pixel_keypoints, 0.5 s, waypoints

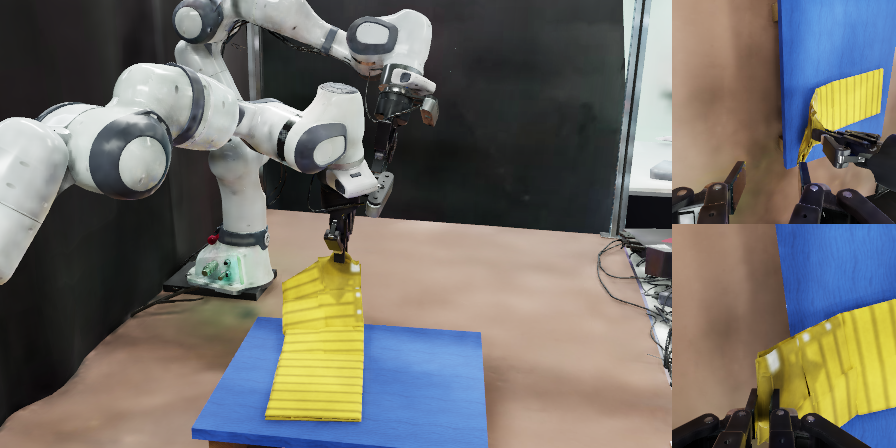R 10 61 1464, 1 85 53, -30 51 -81, 12. L 90 -113 1560, -24 96 -12, -17 -17 -97, 46. Camera 765, 0 -95 -31

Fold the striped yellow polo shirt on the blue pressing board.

R503444373504514390501526397 L555341500540414498544426502
